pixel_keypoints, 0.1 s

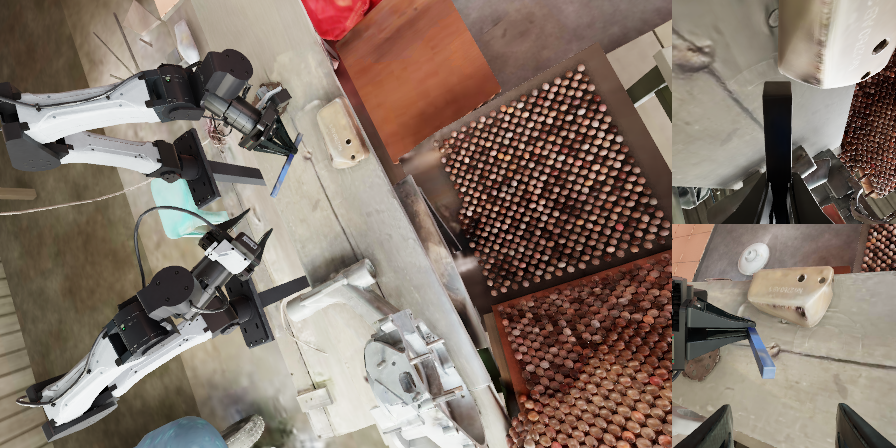R -147 1 619, 55 -72 42, 73 66 18, 51. L -96 -154 704, 75 48 46, 59 -18 -79, 10. Camera 704, -40 5 -91

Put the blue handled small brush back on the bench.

R374568510401469498430501500 L396329483452382461449387454
